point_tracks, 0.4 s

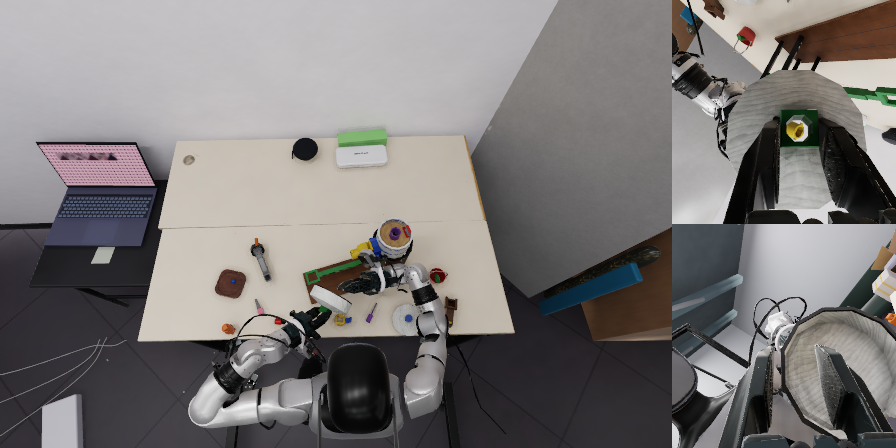R 21 168 879, -91 12 -40, -40 5 92, 31. L -32 235 900, 66 -27 70, -75 -21 63, 25. Camera 1116, -1 -44 -90
0: (383.0, 279.7, 0.927)
1: (348.1, 289.6, 0.855)
2: (339.9, 287.2, 0.902)
10: (290.2, 334.4, 0.816)
11: (318.1, 308.9, 0.914)
12: (330.4, 315.2, 0.886)

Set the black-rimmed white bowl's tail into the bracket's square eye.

0: (378.5, 286.2, 0.916)
1: (342.9, 296.0, 0.843)
2: (334.8, 293.5, 0.889)
10: (290.0, 334.2, 0.816)
11: (319.6, 309.6, 0.910)
12: (328.5, 314.2, 0.890)
